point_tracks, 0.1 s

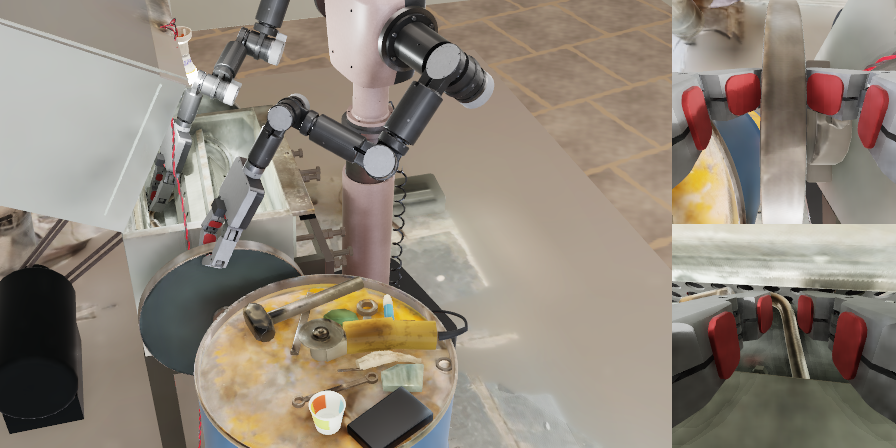R -544 -56 2507, -38 83 40, -30 -53 80, 32. L -313 85 2010, -46 77 45, -25 -59 77, 12. Base. Head -10 60. Camera 1378, 0 -79 -61
0: (166.7, 171.1, 2.458)
1: (155.7, 209.7, 2.486)
2: (153.5, 200.9, 2.528)
10: (226.0, 221.1, 1.957)
11: (204.9, 255.3, 2.023)
12: (206.6, 263.6, 1.998)
base: (0.000, 0.000, 0.000)
head: (-0.173, 1.047)

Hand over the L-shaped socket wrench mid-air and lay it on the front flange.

0: (166.9, 171.5, 2.458)
1: (156.0, 210.2, 2.485)
2: (153.8, 201.5, 2.527)
10: (226.0, 221.1, 1.957)
11: (204.9, 255.3, 2.022)
12: (206.6, 263.4, 1.999)
head: (-0.172, 1.047)
